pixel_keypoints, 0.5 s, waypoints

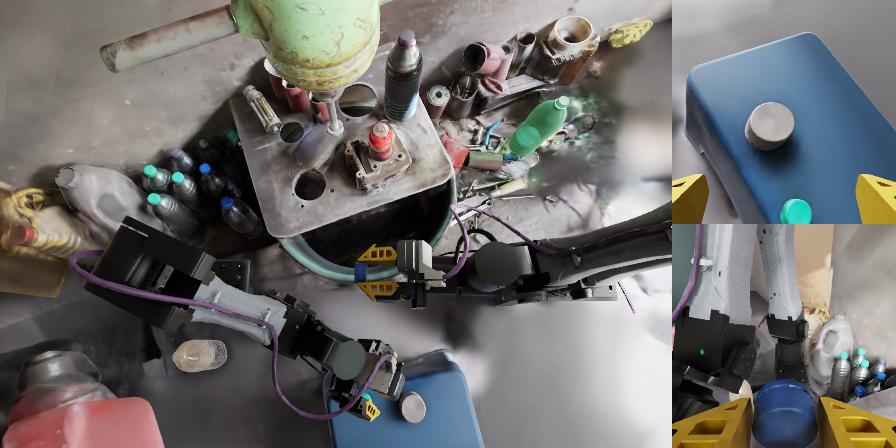R 45 74 600, -100 -2 9, 5 -96 28, 29. L 84 299 721, 68 63 38, -42 76 -50, 72. Camera 812, -9 -29 -95

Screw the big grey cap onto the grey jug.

R609576500529591502530554498 L542730544555795597584732557
